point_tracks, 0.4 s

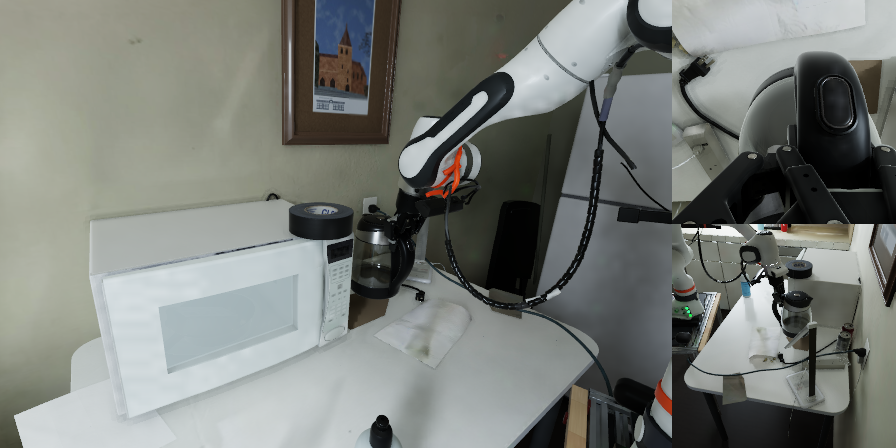R 171 60 894, -16 88 45, -82 14 -55, 41. Camera 551, 4 -95 -30
0: (409.8, 206.3, 0.840)
1: (406.2, 243.9, 0.911)
2: (390.2, 247.8, 0.877)

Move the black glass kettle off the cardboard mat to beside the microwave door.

0: (425.9, 212.8, 0.779)
1: (415.6, 253.8, 0.840)
2: (409.9, 255.3, 0.829)
